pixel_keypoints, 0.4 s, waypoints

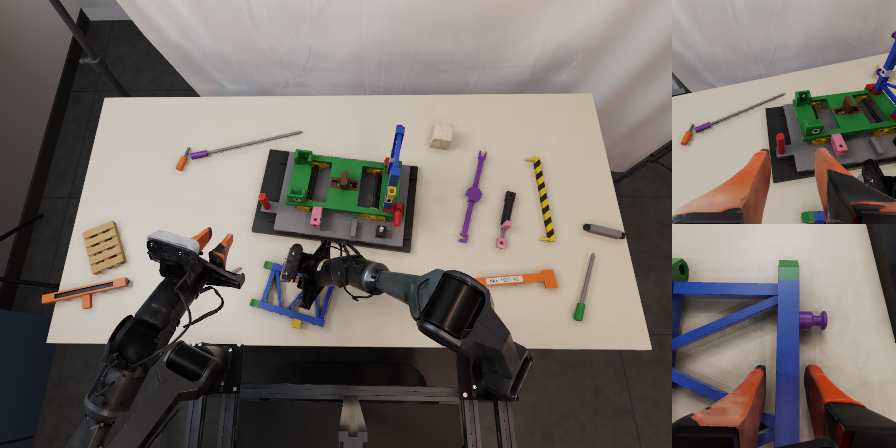R -81 121 976, -48 14 87, 29 -91 31, 30. L -211 25 723, 28 -63 72, 95 28 -12, 29. Camera 980, -3 -33 -94

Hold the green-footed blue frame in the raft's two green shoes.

R489572504465582508469570499 L345596500396528500369514500
